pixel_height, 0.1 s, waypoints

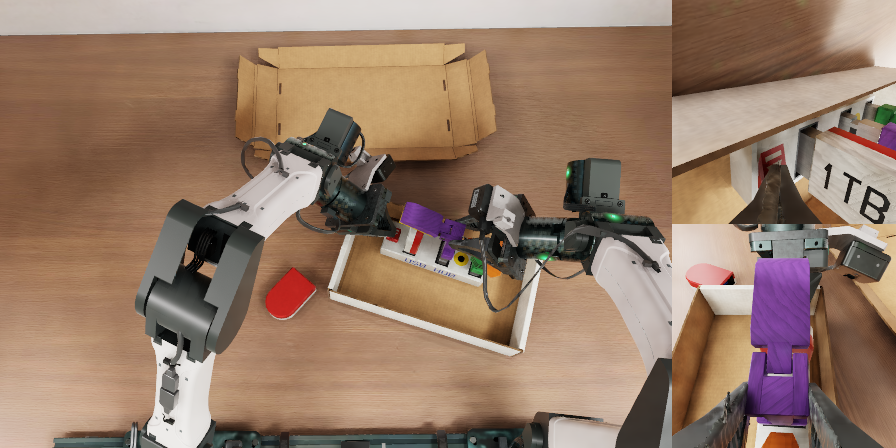R 172 753 266, -79 56 25, 32 3 95, 31. L 76 837 304, 67 72 -18, 68 -70 -22, 0. Camera 886, -1 94 35, 100 1 0

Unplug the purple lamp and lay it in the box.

R462227154504500504497 L382240022497500510500
